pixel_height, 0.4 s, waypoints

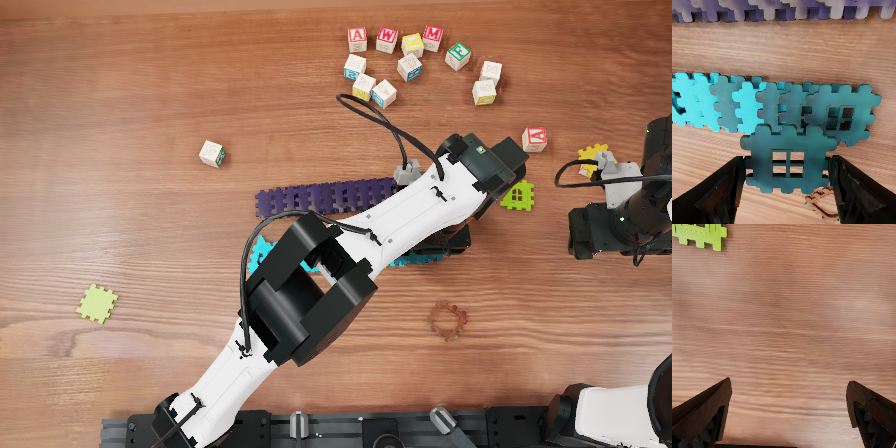R 356 794 225, 0 100 0, 100 0 4, 80. L 91 828 235, -21 98 -4, 98 21 7, 52. Camera 887, -3 95 31, 100 3 0

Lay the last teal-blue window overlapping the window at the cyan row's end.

R602244093500500500501 L428240057503499497496
